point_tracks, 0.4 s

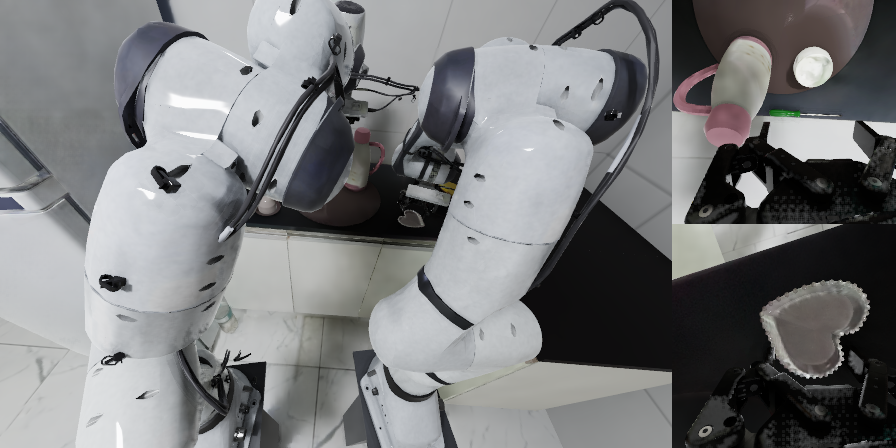R 300 -35 919, -8 70 71, -95 -27 16, 77. L -4 -332 805, -9 35 93, -100 -2 -9, 88. Camera 611, 7 -70 -71
0: (422.7, 190.7, 0.835)
1: (424.7, 218.5, 0.912)
2: (400.1, 212.0, 0.927)
10: (338.5, 97.9, 0.694)
11: (319.2, 126.7, 0.800)
12: (350.3, 128.6, 0.810)

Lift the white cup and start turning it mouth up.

0: (424.6, 185.2, 0.819)
1: (424.0, 213.5, 0.897)
2: (404.1, 208.4, 0.909)
10: (322.3, 100.8, 0.681)
11: (305.1, 131.7, 0.785)
12: (337.1, 133.8, 0.793)
